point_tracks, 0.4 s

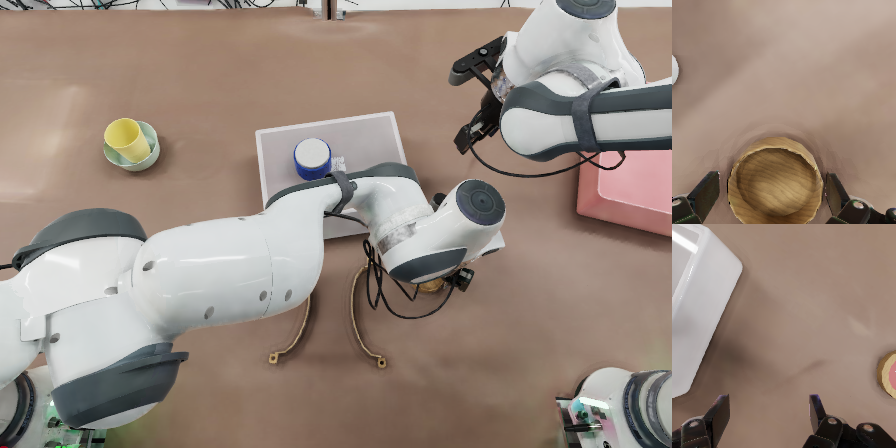R 276 -164 833, -6 29 95, 81 -54 22, 66. L 188 104 879, -1 36 93, 86 48 -17, 84. Camera 867, 0 -37 -93
0: (503.5, 106.4, 0.719)
1: (460.4, 151.4, 0.824)
2: (492.8, 129.8, 0.843)
10: (441.0, 257.7, 0.766)
11: (449.7, 286.8, 0.869)
12: (404.8, 261.7, 0.888)

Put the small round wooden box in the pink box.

0: (503.5, 106.6, 0.719)
1: (460.2, 151.5, 0.824)
2: (492.8, 129.8, 0.842)
10: (443.5, 253.5, 0.744)
11: (452.3, 284.0, 0.847)
12: (405.8, 258.3, 0.866)
